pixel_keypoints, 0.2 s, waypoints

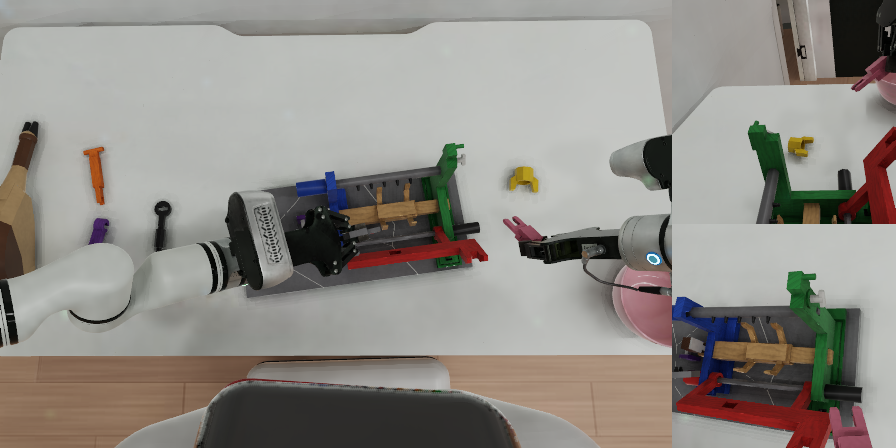R 257 28 664, -41 6 91, 89 -20 41, 20. L 27 13 696, 79 -17 58, 25 97 -5, 9. Camera 861, -2 -22 -98

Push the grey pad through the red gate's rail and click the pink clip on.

R784529500694535506704530494 L457549518538534502536512498
